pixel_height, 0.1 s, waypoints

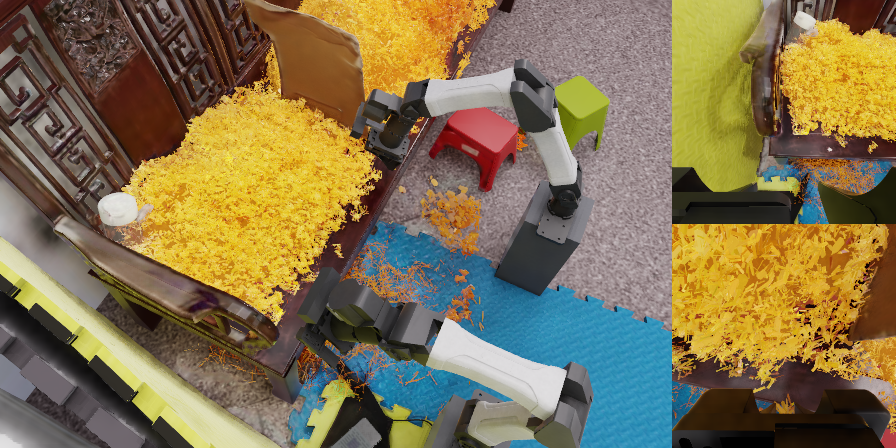R 146 1210 883, -28 96 8, 26 0 97, 20. L -23 1022 366, -67 66 33, 44 0 90, 73. Camera 1592, 0 86 50, 100 0 0

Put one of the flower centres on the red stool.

R393160400502501504496 L324332569500500500500
